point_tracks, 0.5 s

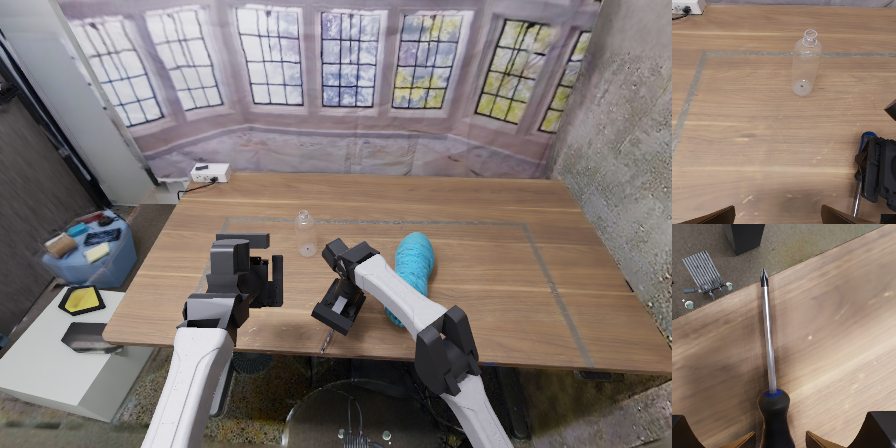R 21 216 906, -23 70 68, -87 -46 17, 43. L -164 147 720, 4 -10 99, 100 1 -4, 74. Camera 842, -2 -69 -72
0: (355.6, 277.4, 0.824)
1: (353.7, 309.1, 0.900)
2: (333.5, 297.6, 0.911)
10: (242.9, 312.0, 0.601)
11: (281.9, 292.3, 0.719)
12: (239.2, 291.5, 0.722)

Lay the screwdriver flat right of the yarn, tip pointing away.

0: (354.0, 282.2, 0.833)
1: (346.5, 310.6, 0.910)
2: (340.1, 307.1, 0.914)
10: (242.9, 312.1, 0.601)
11: (281.9, 292.3, 0.719)
12: (239.2, 291.5, 0.722)
